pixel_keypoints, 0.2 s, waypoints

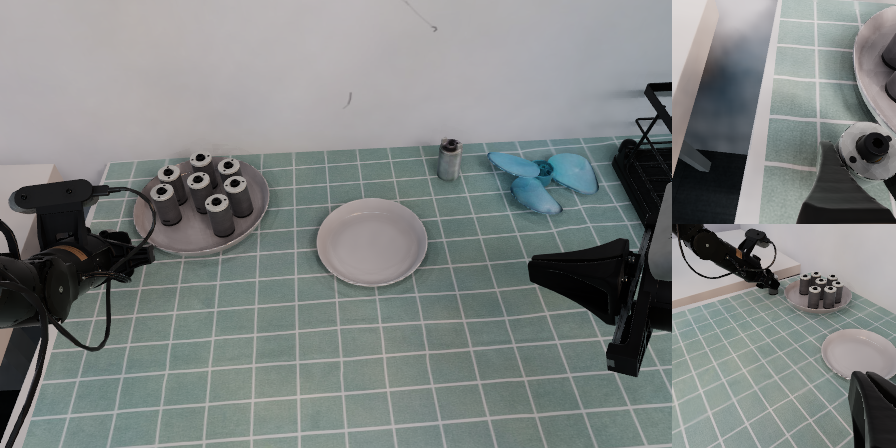R 172 38 459, -80 -11 59, 51 -65 57, 0. L -285 32 708, -5 -13 99, 99 -11 4, 30. Camera 566, -5 -67 -74

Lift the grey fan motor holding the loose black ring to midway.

L236562494289530495261535496
